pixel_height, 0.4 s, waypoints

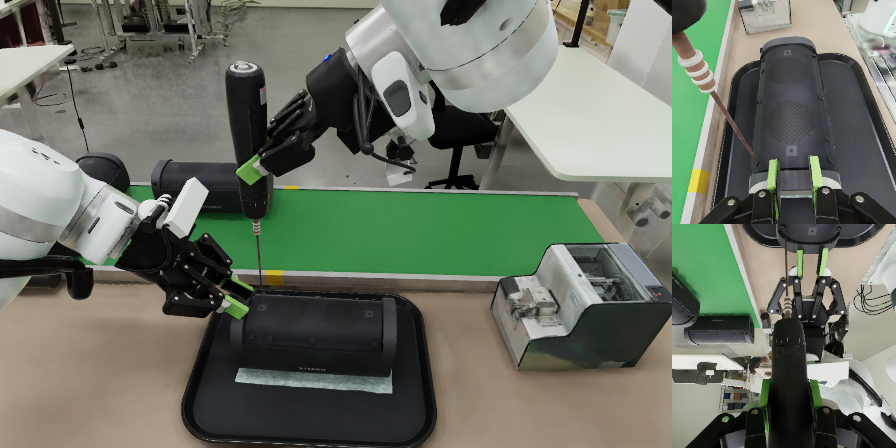R -96 264 452, -77 64 0, 0 0 -100, 37. L -130 461 418, 77 63 -5, -7 0 -100, 30. Camera 576, 1 62 79, 100 -1 0

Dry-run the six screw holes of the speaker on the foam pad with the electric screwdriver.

R254171301500500500463 L240303108500500501501
